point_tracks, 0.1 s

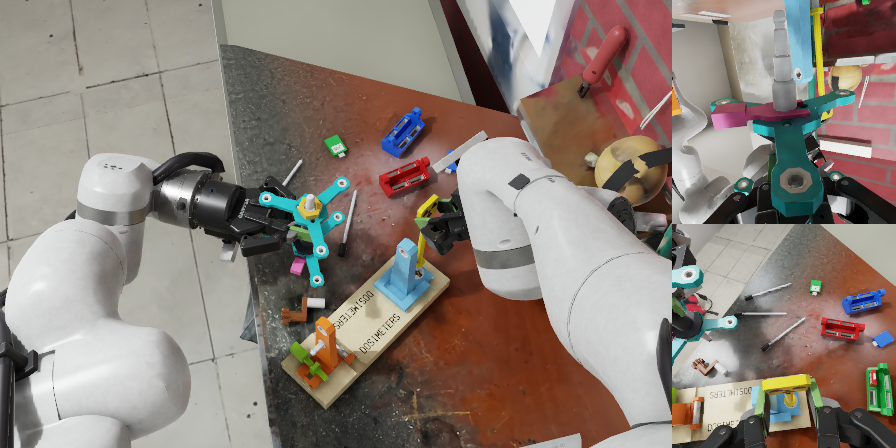R 143 -13 1154, -50 -5 86, 70 -61 37, 40. L -40 5 1150, 96 23 -14, 27 -82 50, 22. Camera 1208, 0 -51 -86
0: (487.0, 218.5, 1.050)
1: (419.5, 227.7, 1.143)
2: (445.8, 203.1, 1.165)
10: (232.0, 209.1, 1.167)
11: (312.9, 216.0, 1.160)
12: (304.8, 239.4, 1.139)

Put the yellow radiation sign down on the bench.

0: (500.4, 210.4, 1.033)
1: (441.5, 216.0, 1.135)
2: (450.8, 208.5, 1.143)
10: (232.0, 209.2, 1.167)
11: (310.9, 222.0, 1.155)
12: (307.0, 233.3, 1.145)
